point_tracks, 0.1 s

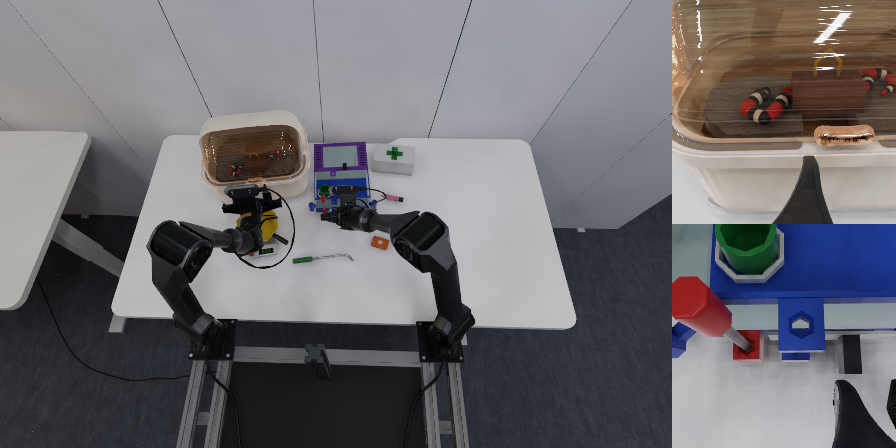R 36 -29 1158, -1 -5 100, 100 -5 1, 24. L -245 -101 1078, -11 -67 74, 99 -11 5, 57. Camera 1079, -2 -45 -89
0: (348.9, 216.3, 1.039)
1: (340.4, 215.4, 1.158)
2: (354.0, 214.8, 1.159)
10: (251.7, 216.3, 0.990)
11: (267.1, 188.8, 1.080)
12: (241.3, 191.5, 1.076)

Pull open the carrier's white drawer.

0: (349.1, 216.2, 1.041)
1: (340.5, 215.4, 1.161)
2: (354.4, 214.8, 1.161)
10: (251.7, 216.3, 0.990)
11: (267.3, 188.8, 1.080)
12: (241.1, 191.6, 1.076)
